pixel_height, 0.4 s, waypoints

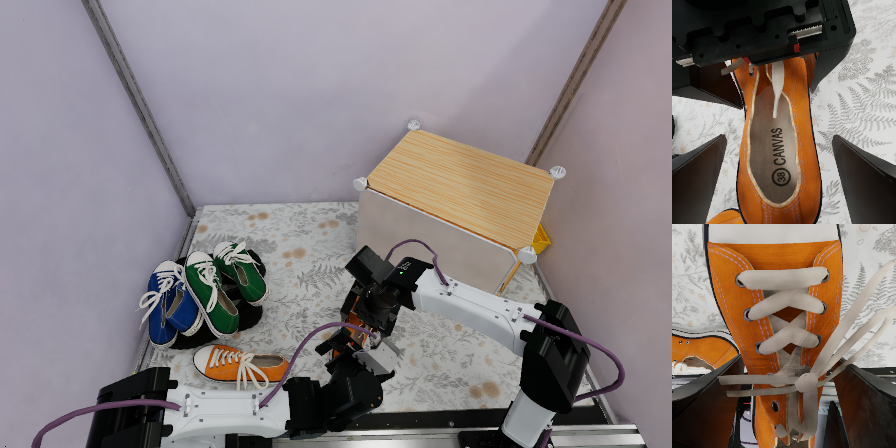R 51 760 354, -22 94 25, 87 31 -38, 70. L 34 742 293, 35 34 87, 74 47 -48, 86. Camera 894, 0 75 66, 100 0 0

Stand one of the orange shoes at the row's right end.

R386326102505485482460 L321370160484514521501
